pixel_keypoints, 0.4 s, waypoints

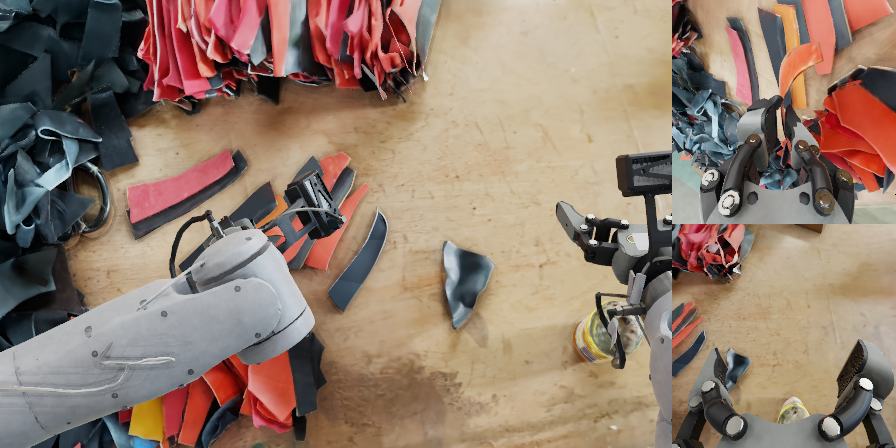R 297 -28 860, -10 -63 77, 99 -11 5, 121. L -116 29 952, -17 -14 97, 48 85 21, 2. Camera 1025, 0 -27 -96

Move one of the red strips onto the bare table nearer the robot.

L505705457496680463490659466
